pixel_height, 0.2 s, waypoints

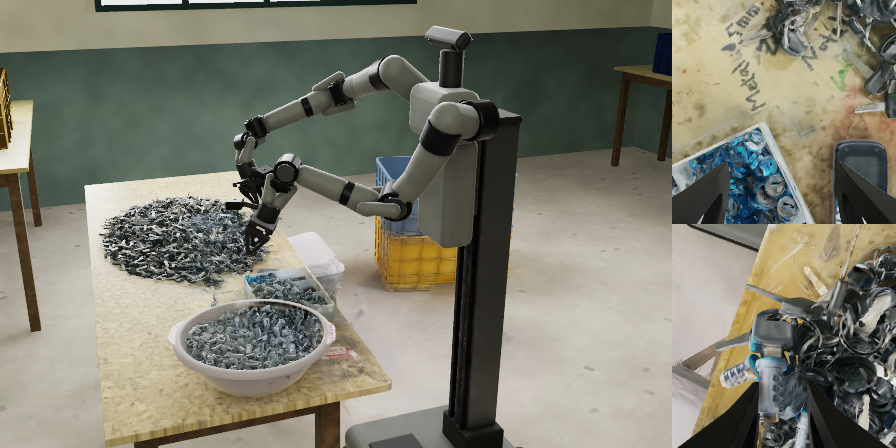R -223 717 2135, 35 93 -14, -74 18 -65, 25. L -221 739 1845, -42 91 4, 11 1 99, 54. Camera 856, 0 34 94, 100 0 0

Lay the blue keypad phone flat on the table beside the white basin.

R261204139499501500475 L266258057499501481502
